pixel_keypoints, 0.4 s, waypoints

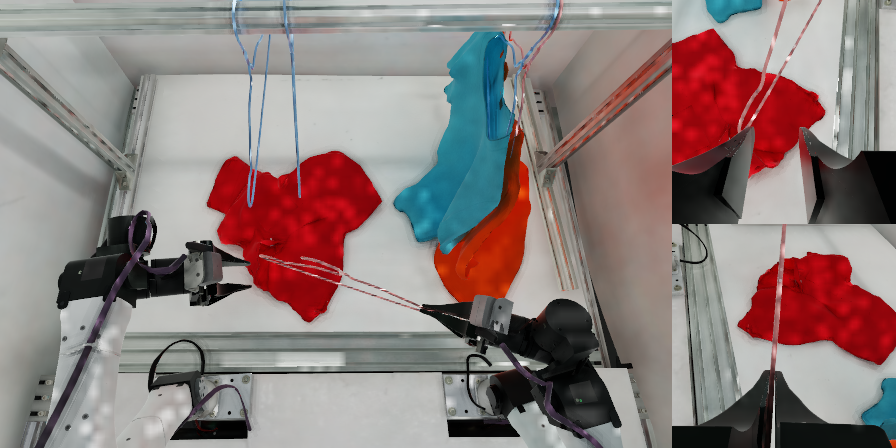R 160 147 664, -94 -24 26, 30 -93 21, 4. L -164 88 677, 91 -4 41, 17 95 -27, 37. Camera 900, 1 -35 -94

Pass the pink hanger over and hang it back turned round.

R669662524595646508598629506 L338579503413600500413557497
